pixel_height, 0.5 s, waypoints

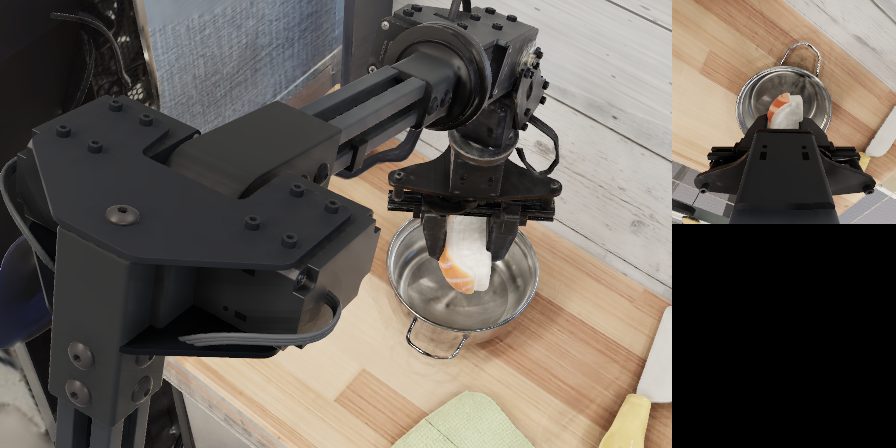R 81 525 397, 1 100 0, 100 -1 -9, 28. Camera 591, 0 79 61, 100 0 0

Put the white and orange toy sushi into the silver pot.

R463260042501500500472
